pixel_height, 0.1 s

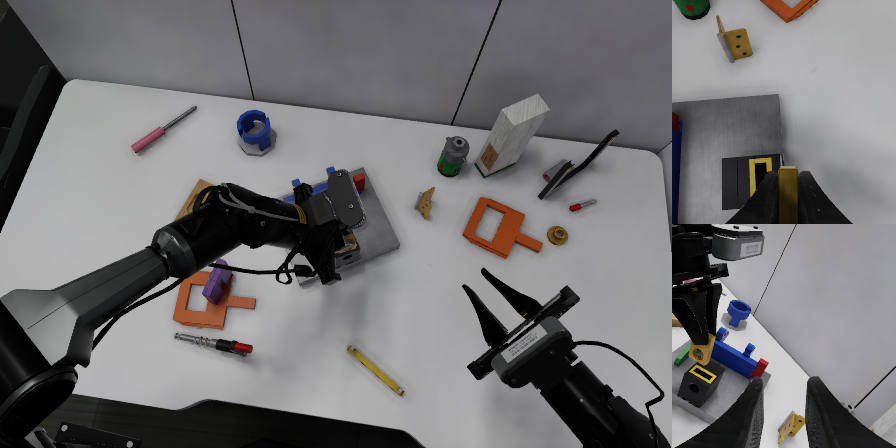R 173 596 166, -53 17 83, 72 -41 55, 21. L 12 705 268, 53 83 18, 30 2 -96, 10. Camera 870, 0 92 38, 100 0 0

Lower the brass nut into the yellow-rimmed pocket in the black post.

R482289267497502499499 L344231149497493504490
